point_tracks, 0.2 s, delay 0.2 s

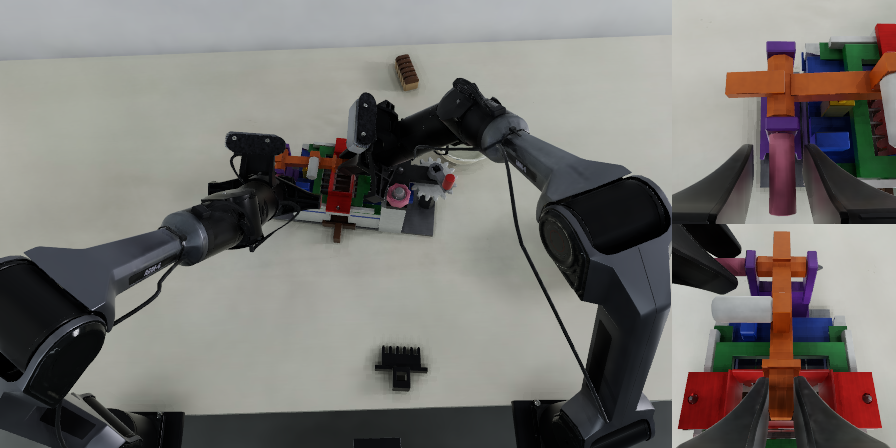R 19 -97 819, -69 20 70, 13 -91 39, 14. L -96 -61 819, 10 -24 97, 99 12 -7, 29. Camera 830, -2 -40 -92
0: (407.2, 138.8, 0.735)
1: (346.4, 171.9, 0.812)
2: (349.0, 153.3, 0.825)
10: (256.8, 200.8, 0.703)
11: (290.4, 187.5, 0.817)
12: (260.1, 183.9, 0.821)

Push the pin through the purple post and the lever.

0: (407.2, 138.8, 0.735)
1: (347.0, 168.0, 0.815)
2: (348.6, 157.0, 0.823)
10: (254.7, 203.3, 0.692)
11: (289.3, 189.5, 0.806)
12: (258.6, 186.0, 0.810)
